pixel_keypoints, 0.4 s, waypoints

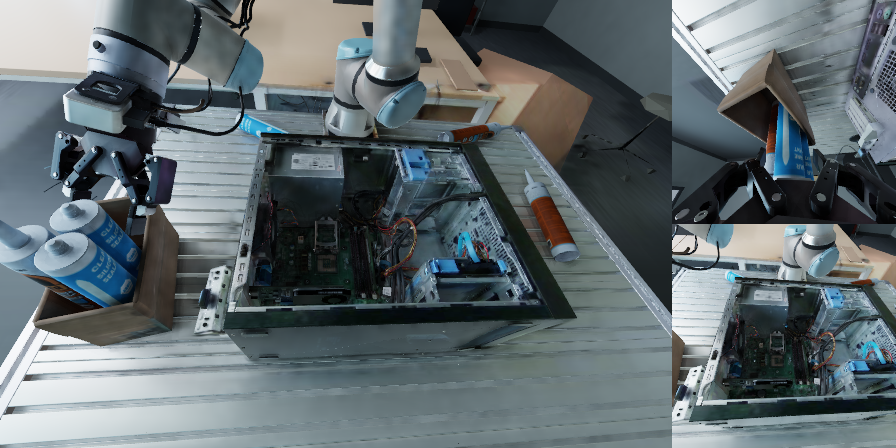R -296 0 343, -24 97 9, 97 24 -6, 76. Camera 486, 10 -60 -80

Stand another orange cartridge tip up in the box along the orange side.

R288296456235428457310458457
